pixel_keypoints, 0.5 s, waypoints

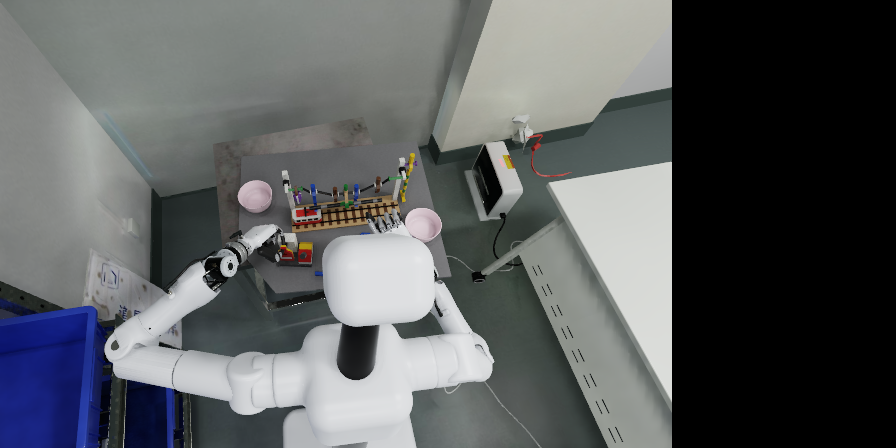R 86 -26 1014, -77 -57 30, -29 -11 -95, 20, tips -39 129 188, -45 168 207, -50 121 152, -70 125 143, -91 131 136. L -156 74 1111, 66 39 64, 5 -88 48, 10, tips 22 105 200, 22 152 212, 33 118 159, 55 122 155, 77 127 151. Camera 1124, -2 -48 -88

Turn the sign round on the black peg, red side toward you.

R567524500533487504530484496t500500500i500500500 L417509505449527502449536507t500500500i500500500
